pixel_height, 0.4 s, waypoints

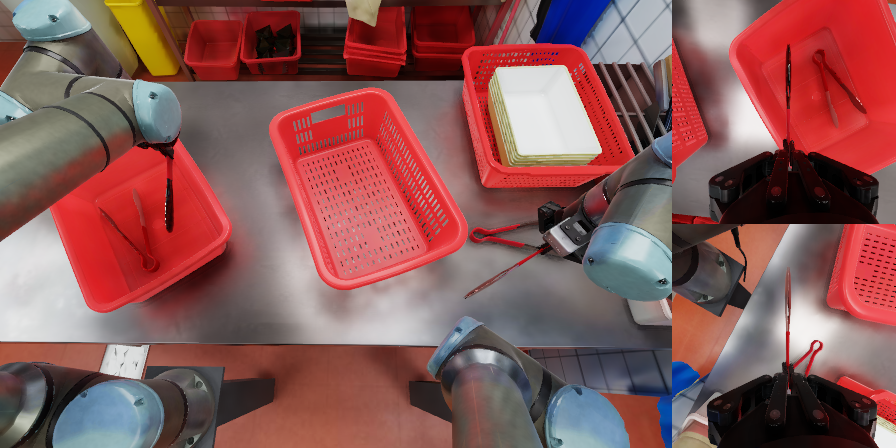R 397 581 219, 6 100 5, -50 -1 87, 4. L -382 576 446, 1 100 6, -100 2 -10, 3. Camera 749, -1 91 42, 100 1 0

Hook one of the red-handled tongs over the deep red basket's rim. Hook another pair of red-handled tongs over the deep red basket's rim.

R543203244524456476497 L198114240534540495497
